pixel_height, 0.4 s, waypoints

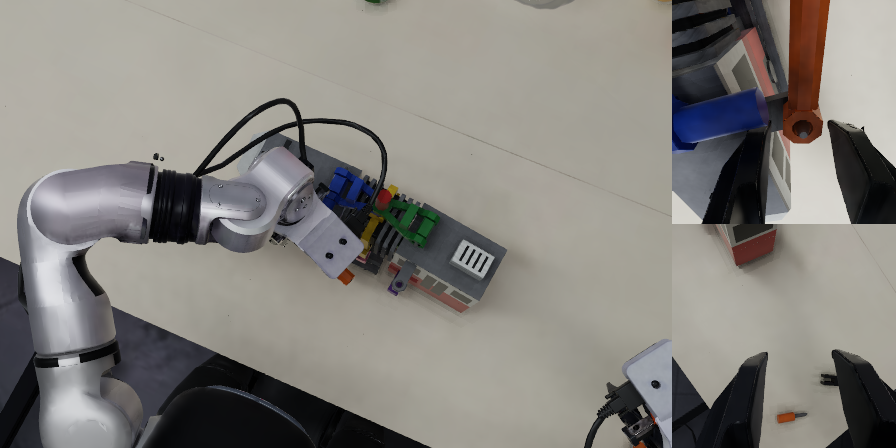R 282 718 32, -19 83 53, 83 -15 54, 36. L -53 813 208, -1 100 0, -67 0 -74, 32. Camera 946, 0 97 25, 100 0 0

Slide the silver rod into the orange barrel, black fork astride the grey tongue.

R638382170477454455499 L286214175499496497501
